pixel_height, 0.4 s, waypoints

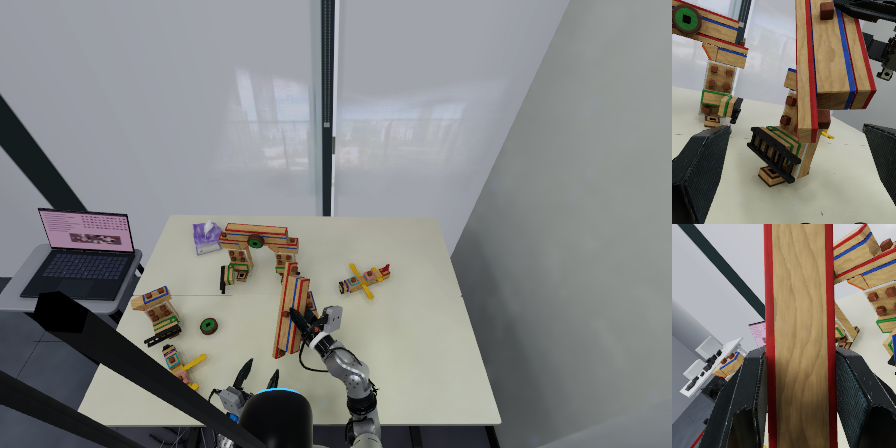R -80 758 406, -64 -8 76, 57 62 54, 31. L -165 860 296, 35 -25 90, 87 -27 -41, 80. Camera 1000, 2 73 68, 100 -2 0

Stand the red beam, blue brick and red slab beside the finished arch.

R296310246502499500469 L274362153504506494501
